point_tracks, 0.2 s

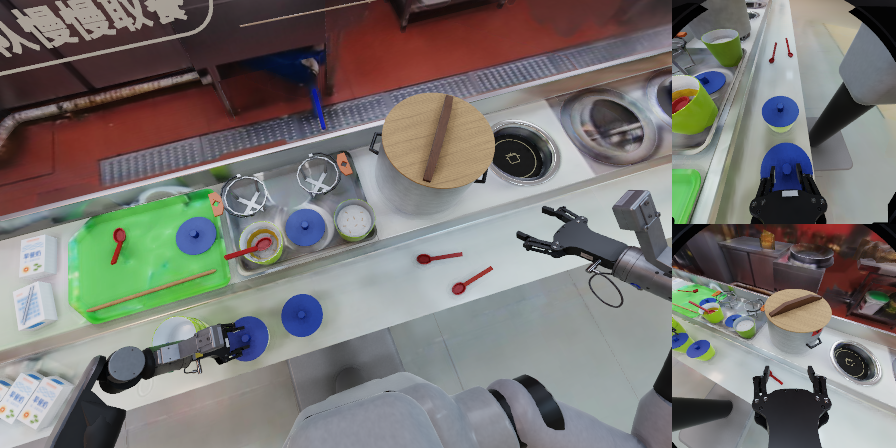R 391 0 618, -52 -40 75, 76 -62 20, 70. L -239 287 795, 61 6 79, 32 89 -32, 40. Camera 845, 0 -34 -94
0: (608.8, 253.2, 0.527)
1: (521.8, 238.8, 0.609)
2: (551.3, 210.0, 0.626)
10: (194.7, 350.5, 0.700)
11: (243.4, 350.7, 0.785)
12: (238.1, 326.6, 0.804)

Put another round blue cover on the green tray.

10: (197.3, 350.4, 0.705)
11: (245.5, 350.8, 0.790)
12: (240.2, 326.7, 0.809)
